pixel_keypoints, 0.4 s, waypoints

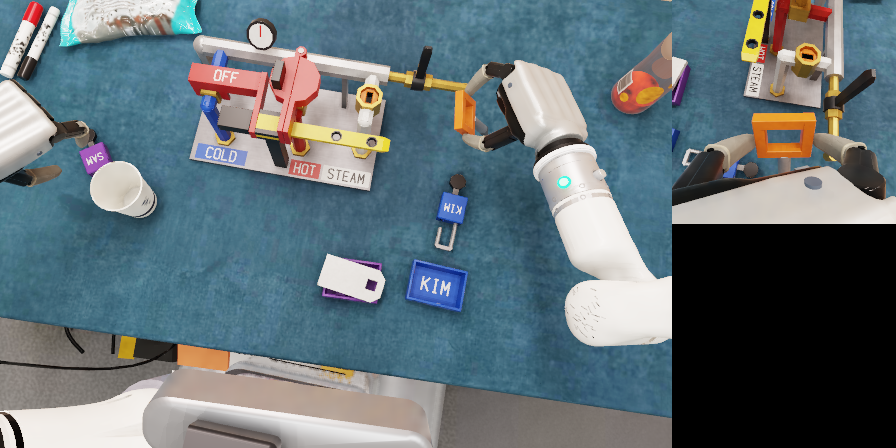R 173 -141 621, -63 2 77, 7 -99 9, 49, tips -3 63 127, -3 133 134, -9 86 77, -27 85 72, -46 91 69. L -334 -84 601, 16 8 98, 70 -71 -5, 36, tips -2 67 135, 0 126 142, 10 86 85, 28 87 81, 46 93 78. Camera 755, -1 -22 -97

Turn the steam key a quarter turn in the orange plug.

R665265521560283446563261443i500500500 L151360500250372500217426501t500501500i500499500
